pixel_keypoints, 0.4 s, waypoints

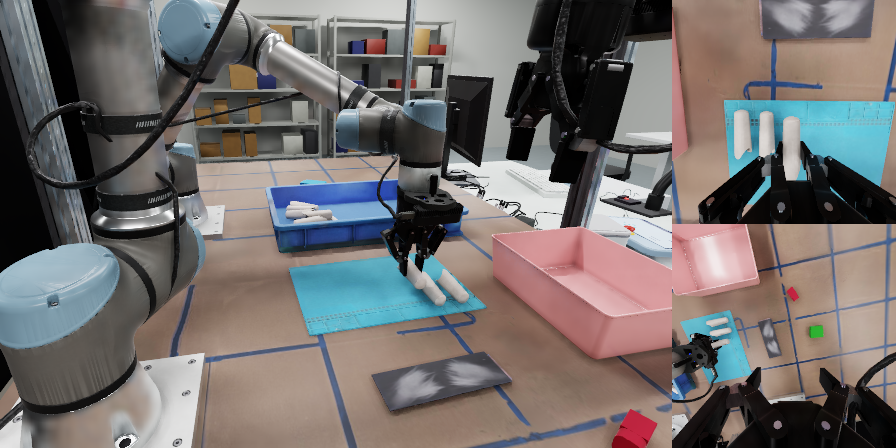R 203 -51 393, -8 92 37, 1 37 -93, 87. L 152 91 787, -1 93 37, -96 9 -25, 28. Camera 448, 1 -93 -37

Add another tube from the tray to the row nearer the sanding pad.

R734232500 L579488501569571506579569497
